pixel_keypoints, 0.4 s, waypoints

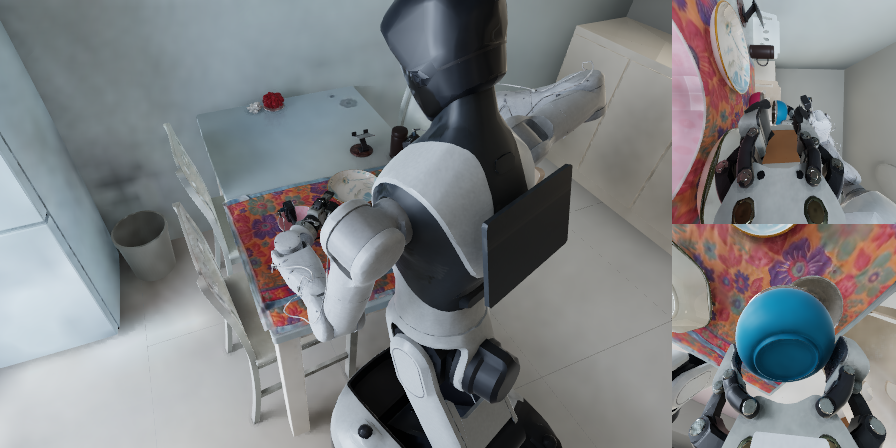R 307 -159 1473, -30 63 72, 49 -54 68, 115. L -18 -81 1396, 46 -65 60, -8 -71 -70, 30. Camera 1054, 0 -72 -69

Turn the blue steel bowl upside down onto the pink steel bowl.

R608391507590442521601421498 L476498499494452497495473502
